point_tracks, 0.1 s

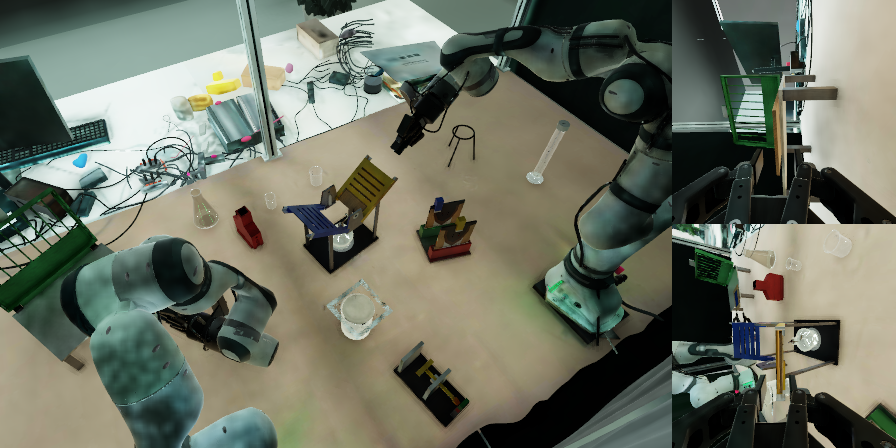R 182 -225 1246, -63 76 15, 44 20 87, 29. L -489 237 1146, -94 -26 20, 0 61 79, 40. Camera 1154, 0 -60 -80
0: (424.1, 116.1, 1.228)
1: (394.6, 145.4, 1.224)
2: (399.9, 151.3, 1.267)
10: (195.4, 324.5, 1.122)
11: (160.6, 315.7, 1.170)
12: (153.1, 305.9, 1.122)

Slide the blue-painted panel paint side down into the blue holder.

10: (190.7, 321.1, 1.124)
11: (156.0, 312.3, 1.172)
12: (148.3, 302.7, 1.124)
